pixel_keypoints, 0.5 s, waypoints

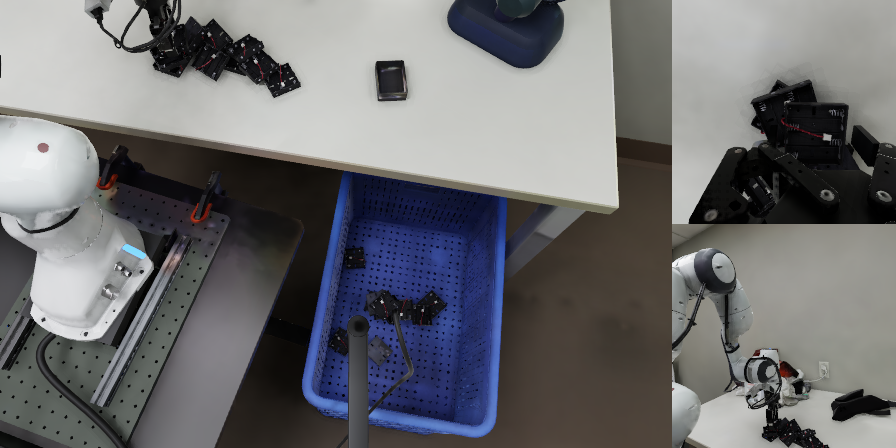R -342 -384 1019, 1 38 92, -18 -91 38, 78. Camera 831, 0 -39 -92

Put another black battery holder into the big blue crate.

R317156500337238510337214490
